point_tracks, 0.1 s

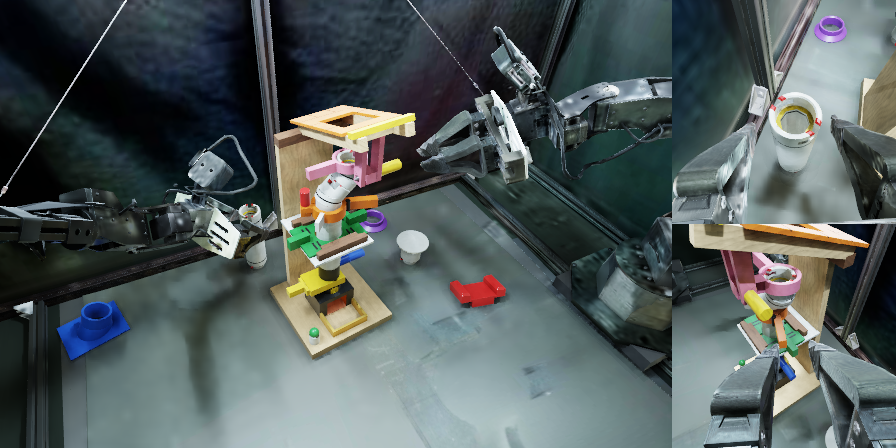R 121 -88 612, -95 22 20, -1 -67 74, 22. L -146 0 788, 57 -7 82, 75 45 -49, 61. Camera 633, 1 -74 -67
0: (521.3, 133.6, 0.588)
1: (430.2, 166.4, 0.596)
2: (425.4, 148.7, 0.627)
10: (192.7, 229.0, 0.690)
11: (266.7, 234.6, 0.768)
12: (235.4, 213.5, 0.808)

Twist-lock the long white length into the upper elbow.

0: (521.4, 133.7, 0.588)
1: (430.3, 166.7, 0.596)
2: (425.3, 148.4, 0.627)
10: (192.3, 228.3, 0.690)
11: (258.3, 228.7, 0.778)
12: (243.2, 218.2, 0.797)
